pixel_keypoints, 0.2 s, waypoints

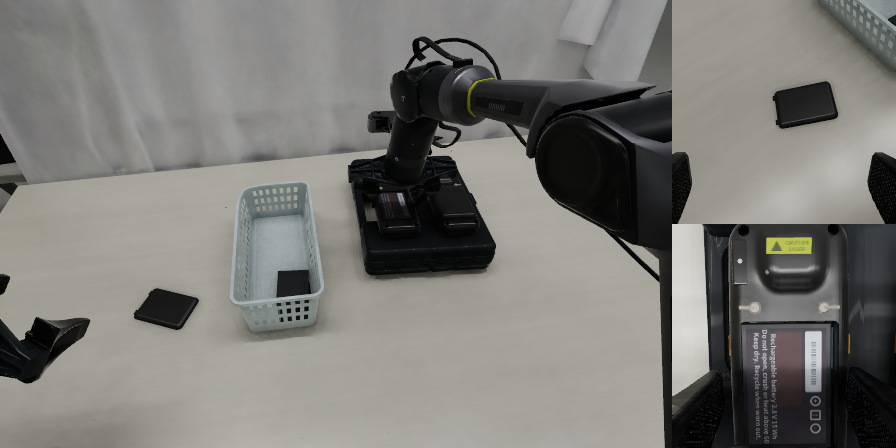R 98 -44 657, -3 52 86, 100 -5 6, 65. L -314 86 410, 14 2 99, 90 41 -14, 99. Camera 516, 0 -73 -69

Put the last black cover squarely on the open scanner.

R572389498532464498585460498 L100669501249663500156587502
